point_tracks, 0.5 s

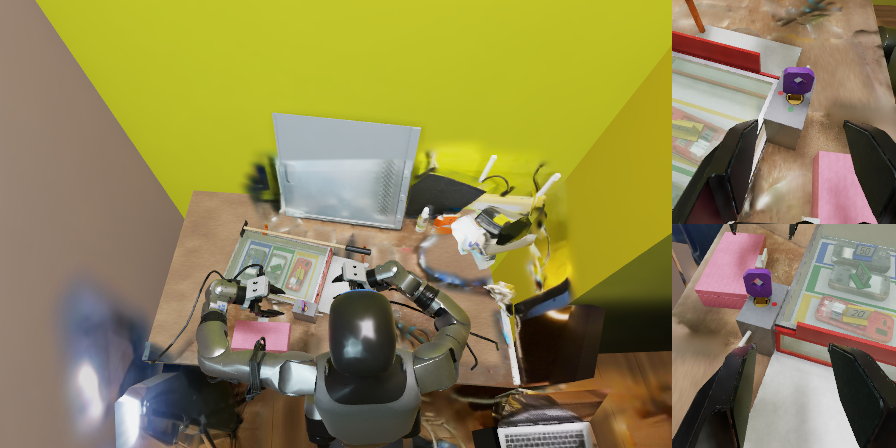R 1 176 1087, -86 32 40, -7 -85 52, 43. L -148 211 1077, 86 26 44, 3 84 -55, 54. Camera 1156, -2 -50 -87
0: (376.2, 277.5, 1.038)
1: (337.1, 300.3, 1.070)
2: (335.4, 278.5, 1.103)
10: (237.4, 294.8, 1.024)
11: (280.2, 316.2, 1.057)
12: (281.5, 290.1, 1.097)

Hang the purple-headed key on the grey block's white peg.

0: (366.2, 287.0, 1.039)
1: (326.4, 308.6, 1.069)
2: (325.3, 286.2, 1.101)
10: (229.5, 296.6, 1.008)
11: (274.1, 313.9, 1.053)
12: (272.4, 287.6, 1.091)
